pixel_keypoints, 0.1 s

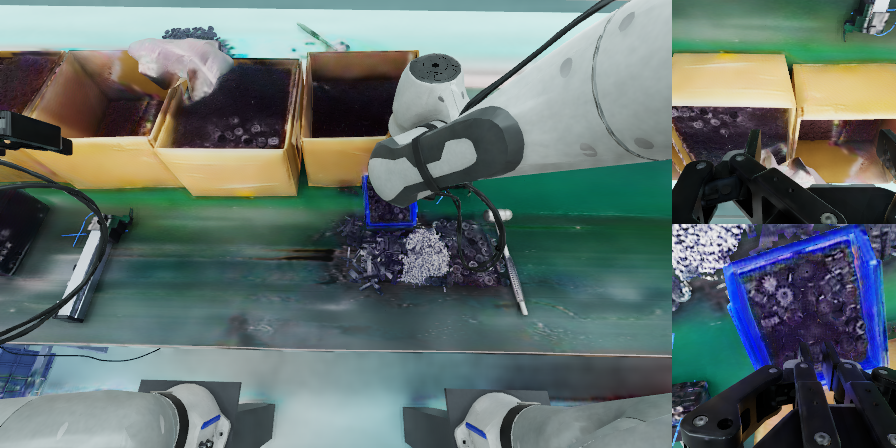R 135 -91 746, 0 35 94, -96 -26 10, 13. L -405 -103 431, 1 1 100, -100 0 1, 88. Camera 713, 0 -47 -89

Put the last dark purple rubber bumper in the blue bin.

R564401501559444502550441500 L114342500
